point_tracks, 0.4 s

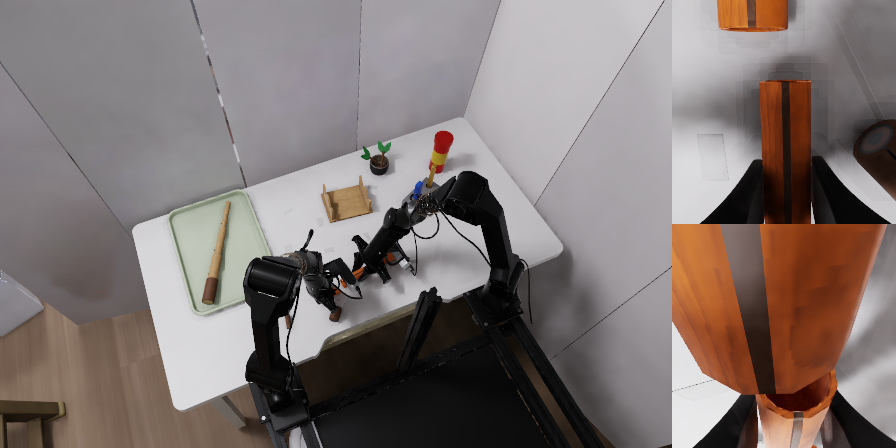R 69 145 1414, -43 68 60, 53 73 -44, 27. L -34 202 1364, 15 49 86, 51 70 -49, 20. Camera 1292, -1 -53 -85
0: (379.7, 247.3, 1.342)
1: (355.3, 268.0, 1.424)
2: (364.3, 280.6, 1.403)
10: (315.8, 279.5, 1.261)
11: (327.6, 302.1, 1.354)
12: (320.3, 290.8, 1.374)

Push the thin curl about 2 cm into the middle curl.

0: (379.6, 247.3, 1.342)
1: (356.1, 269.1, 1.422)
2: (363.4, 279.4, 1.405)
10: (326.3, 270.5, 1.261)
11: (326.0, 296.5, 1.351)
12: (320.7, 288.5, 1.364)
